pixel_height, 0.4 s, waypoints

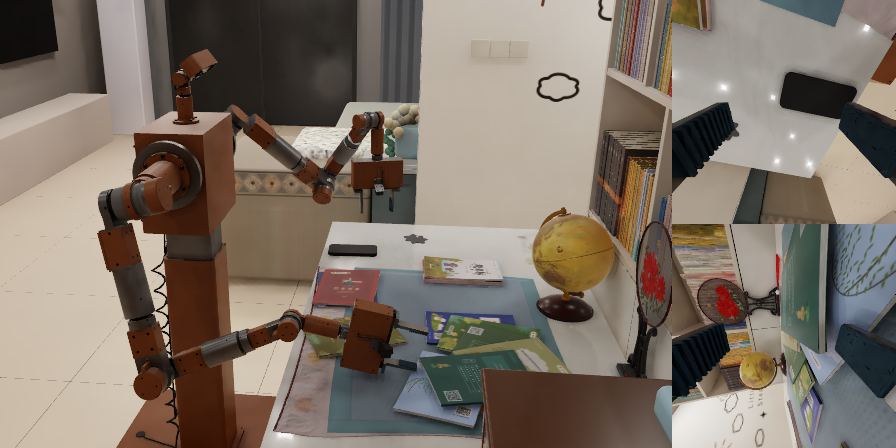R 181 804 1389, 97 21 -8, -20 98 6, 88. L 129 724 2134, 1 100 0, -99 1 -15, 88. Base. Head 0 52. Camera 877, 0 34 94, 100 0 0

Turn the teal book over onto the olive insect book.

R428349073500500500500 L376208153500500500499 B500500500 E500499
